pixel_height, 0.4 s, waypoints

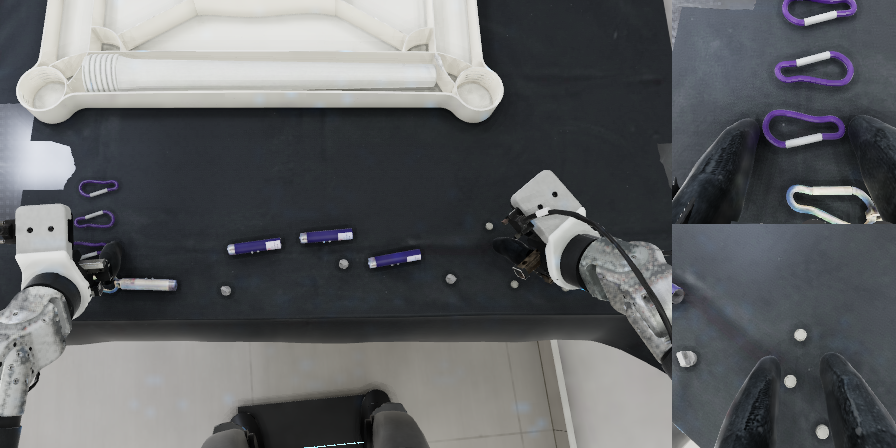R 219 681 173, -37 82 43, 76 0 66, 22. L -271 706 159, -5 78 62, 100 0 8, 54. Camera 719, 3 96 26, 100 -3 0

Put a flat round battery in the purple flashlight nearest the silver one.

R511236038500499499501 L084248024500501500499
